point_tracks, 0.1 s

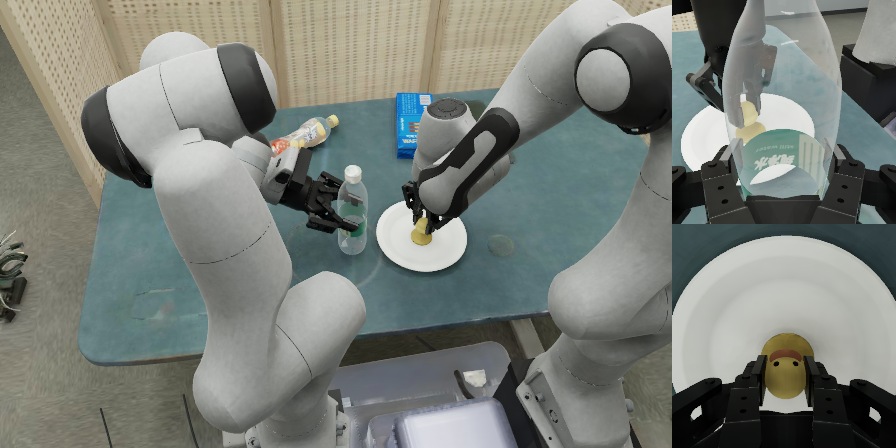R 195 -2 1246, 0 62 79, 69 57 -45, 26. L 37 -22 1171, 91 36 21, -17 78 -60, 57. Camera 1033, 0 -61 -79
0: (431.2, 186.9, 1.151)
1: (416.3, 217.1, 1.256)
2: (432.2, 229.1, 1.235)
10: (300.3, 192.3, 1.146)
11: (350.8, 228.0, 1.148)
12: (356.2, 199.7, 1.194)

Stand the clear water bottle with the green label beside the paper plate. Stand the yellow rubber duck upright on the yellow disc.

0: (431.3, 188.7, 1.154)
1: (420.9, 222.1, 1.253)
2: (427.9, 227.3, 1.244)
10: (300.5, 192.3, 1.146)
11: (352.4, 220.5, 1.160)
12: (355.0, 206.9, 1.183)
